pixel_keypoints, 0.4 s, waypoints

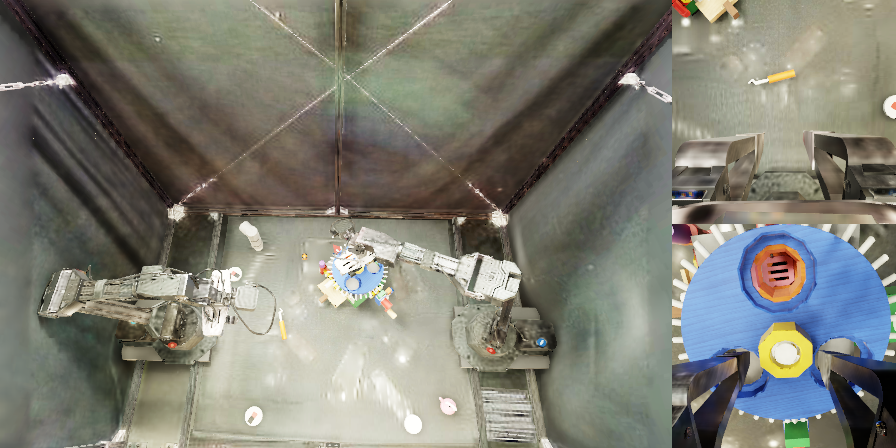R 70 135 1163, -1 44 90, 83 -49 25, 51. L -256 225 975, 28 43 86, -2 90 -44, 30. Camera 1250, 1 -44 -90

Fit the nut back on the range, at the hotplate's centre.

R525541503520582495523546510 L375613500400643502402618498
